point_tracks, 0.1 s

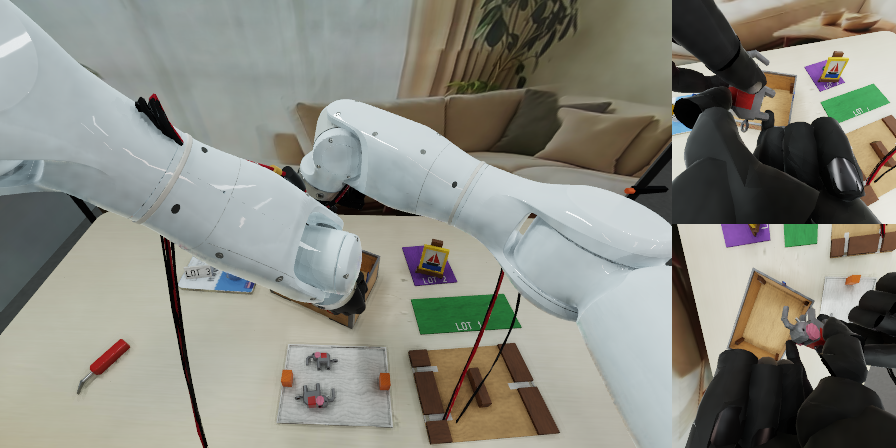R -11 51 610, 38 88 27, 57 0 -82, 46, tips -15 -123 199, -13 -180 195, -20 -127 109, -5 -129 101, 11 -125 93. L -3 88 604, -21 -36 91, 58 71 41, 42, tips -31 108 193, -31 161 188, -33 122 110, -15 126 104, -3 128 97. Camera 704, -1 -72 -70
0: (306.3, 194.9, 0.578)
1: (321.9, 248.2, 0.637)
2: (340.4, 250.6, 0.583)
3: (-0.015, -0.123, 0.199)
4: (-0.013, -0.180, 0.195)
5: (-0.020, -0.127, 0.109)
6: (-0.005, -0.129, 0.101)
7: (0.011, -0.125, 0.093)
10: (349.1, 304.4, 0.494)
11: (343.1, 278.1, 0.616)
12: (325.0, 257.7, 0.591)
13: (-0.031, 0.108, 0.193)
14: (-0.031, 0.161, 0.188)
15: (-0.033, 0.122, 0.110)
16: (-0.015, 0.126, 0.104)
17: (-0.003, 0.128, 0.097)

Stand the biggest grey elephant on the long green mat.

0: (307.6, 197.8, 0.579)
1: (322.9, 250.7, 0.639)
2: (341.7, 253.3, 0.584)
7: (0.011, -0.125, 0.092)
10: (349.1, 304.3, 0.494)
11: (341.0, 275.5, 0.613)
12: (327.4, 260.3, 0.594)
